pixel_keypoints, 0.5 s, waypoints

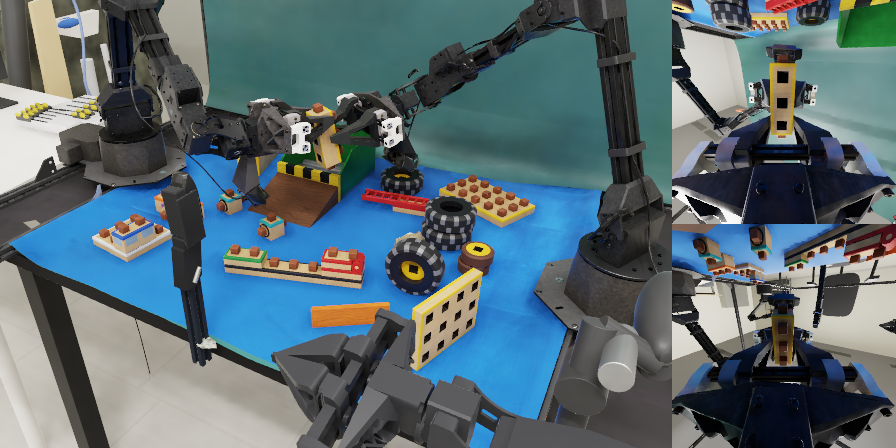R -9 -148 958, -84 42 -33, 51 44 -74, 31. L -22 -169 936, 86 -21 47, -51 -41 76, 31. Camera 546, 0 -86 -51

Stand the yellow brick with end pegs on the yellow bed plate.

R553328500492364488498370512 L418359500477336507497352493
